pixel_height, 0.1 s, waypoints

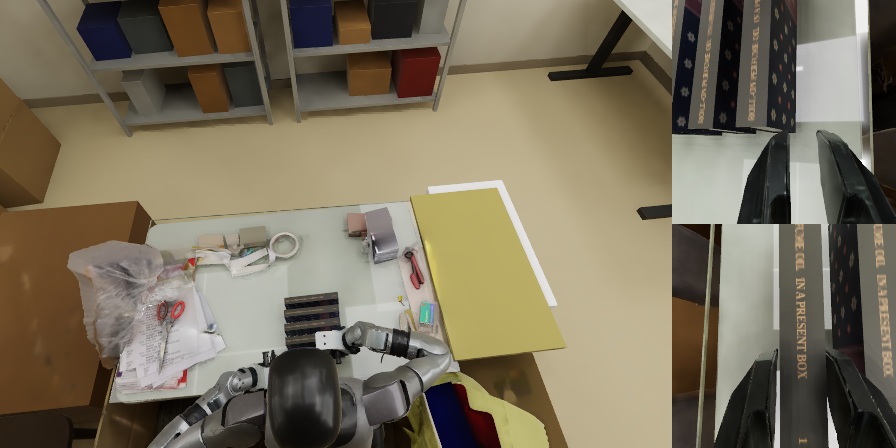R -44 1073 256, -57 82 -6, -10 0 99, 23. L -163 1060 210, 58 74 33, 11 33 -94, 14. Camera 1124, -1 84 54, 100 2 0

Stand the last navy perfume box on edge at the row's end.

R326352050499501500513 L283369059502500501497
